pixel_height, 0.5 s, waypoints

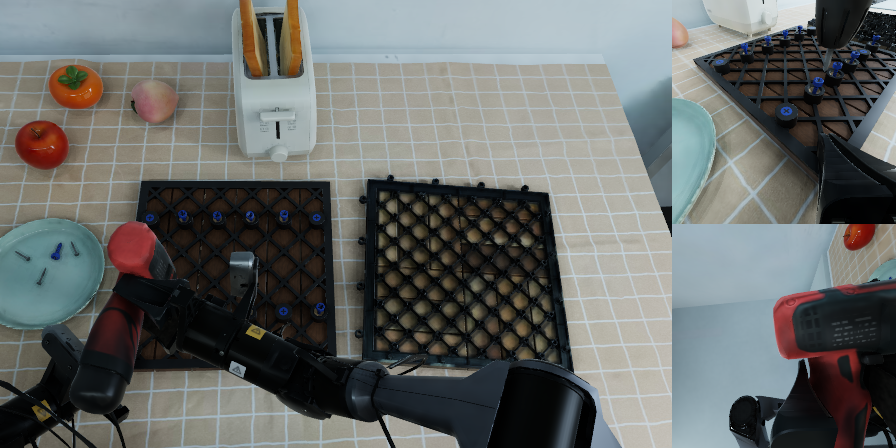R -185 632 239, -92 -2 40, -5 100 -7, 50. L -234 835 232, 59 47 65, 74 2 -68, 2. Camera 863, 6 88 47, 100 -7 0

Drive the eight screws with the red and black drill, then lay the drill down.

R139297229501497504458 L130357018496500503499
